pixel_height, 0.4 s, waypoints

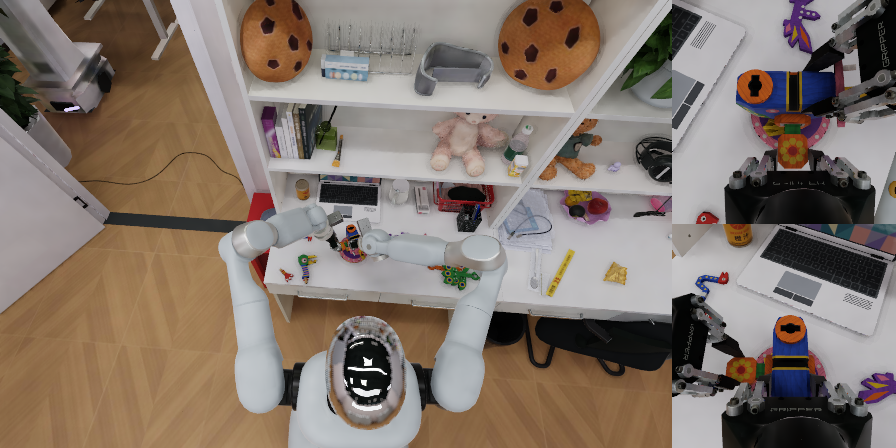R 72 1331 675, -17 87 47, 94 0 35, 44. L 3 1356 666, 32 94 11, 36 -1 -93, 35. Camera 1442, -1 87 49, 100 1 0

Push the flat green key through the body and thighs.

R356242111500499500456 L342245087500500499465
